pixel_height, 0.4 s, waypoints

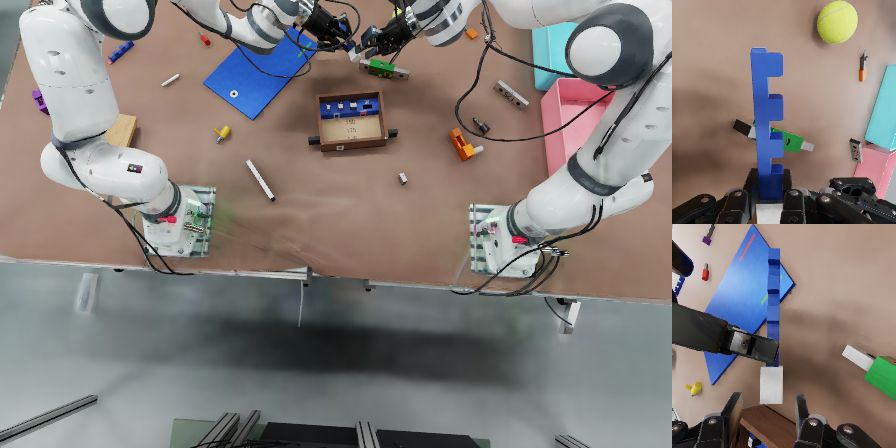R 90 893 741, -72 70 4, 69 70 21, 44. L 48 910 780, 73 68 -4, 67 -71 21, 20. Camera 1035, 0 98 22, 100 0 0

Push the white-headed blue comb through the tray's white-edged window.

R357054126500501502499 L350046127500500500480
